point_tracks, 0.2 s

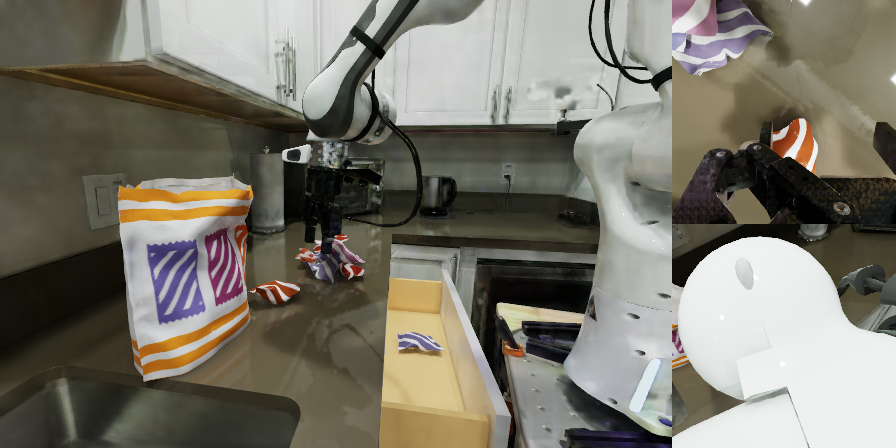R -41 49 694, -12 98 18, 46 21 -86, 80. Camera 308, 1 -98 -21
0: (323.2, 191.0, 0.673)
1: (307.8, 241.1, 0.738)
2: (327.2, 254.1, 0.651)

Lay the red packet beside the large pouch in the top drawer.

0: (304.3, 194.6, 0.667)
1: (290.8, 245.9, 0.728)
2: (311.2, 258.0, 0.644)
